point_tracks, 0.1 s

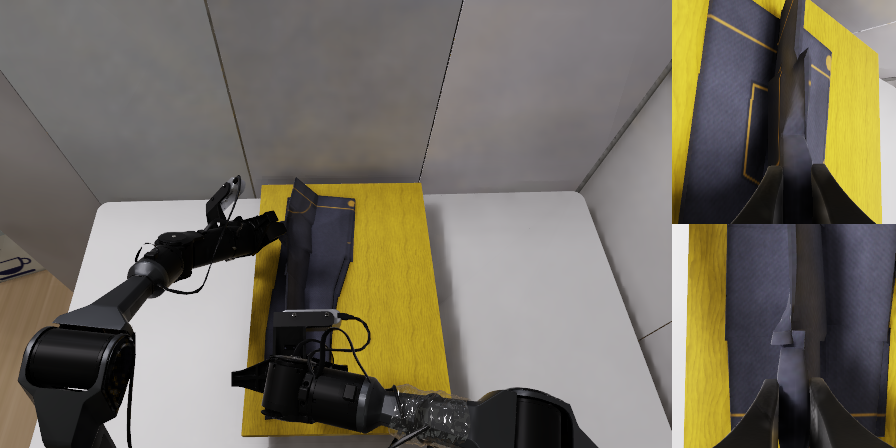R -72 230 742, -9 22 97, 99 -2 10, 12. L -113 12 907, 65 -17 74, 61 -46 -64, 12. Camera 941, 0 -53 -85
0: (290.5, 377.8, 0.626)
1: (280.3, 370.8, 0.741)
2: (300.5, 369.7, 0.744)
10: (225.8, 242.1, 0.819)
11: (281.8, 226.3, 0.897)
12: (273.0, 233.7, 0.917)

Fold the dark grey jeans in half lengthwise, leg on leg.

0: (286.8, 377.9, 0.627)
1: (279.9, 370.4, 0.742)
2: (292.6, 369.8, 0.745)
10: (226.3, 245.8, 0.828)
11: (281.6, 231.7, 0.907)
12: (276.4, 236.3, 0.920)
